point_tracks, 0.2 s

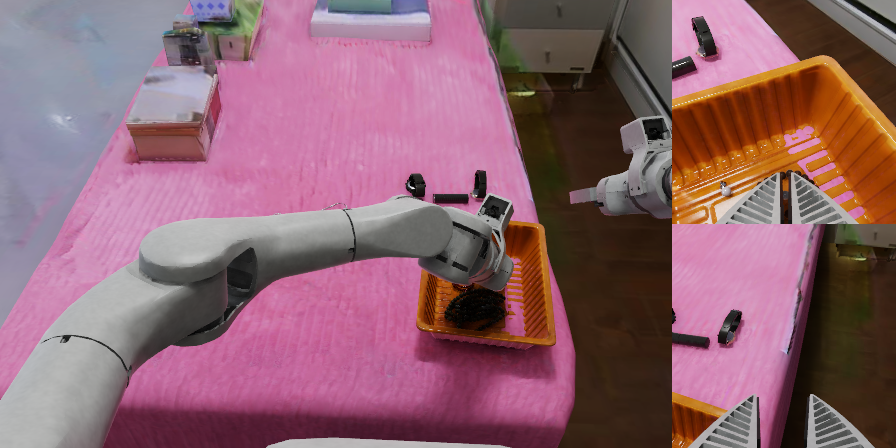R 426 -47 988, -7 3 100, 99 -10 8, 36. L 273 77 1027, 38 16 91, 83 37 -41, 5. Camera 805, -2 -73 -69
0: (628.5, 189.9, 0.868)
1: (572.0, 197.8, 0.986)
2: (603.5, 194.5, 0.990)
10: (481.4, 260.9, 0.918)
11: (498.1, 270.6, 1.022)
12: (484.9, 264.9, 1.032)

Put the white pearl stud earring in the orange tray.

0: (628.4, 189.9, 0.868)
1: (571.3, 197.8, 0.986)
2: (604.1, 194.4, 0.990)
10: (481.6, 261.3, 0.920)
11: (497.6, 269.9, 1.026)
12: (486.3, 265.2, 1.034)
